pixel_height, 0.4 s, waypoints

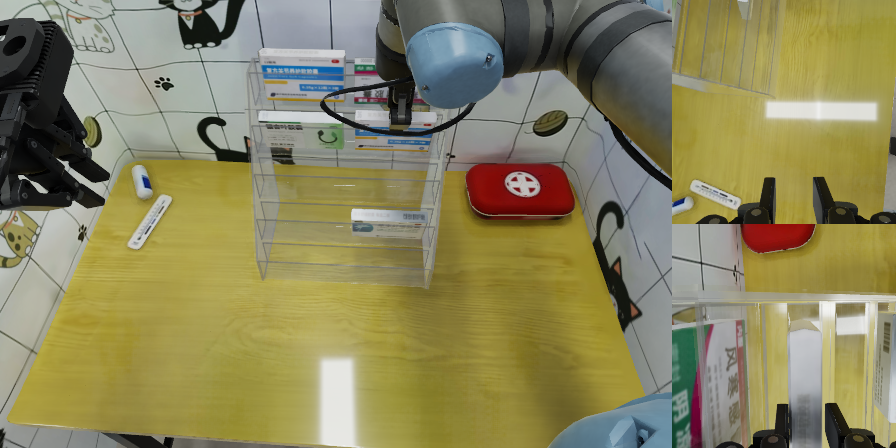R 84 442 555, 3 96 28, -7 29 -96, 27. L -269 344 327, 21 95 21, 6 20 -98, 28. Camera 747, -2 79 62, 100 2 0

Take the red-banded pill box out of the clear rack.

R401076383493498499501 L092186402500500500499
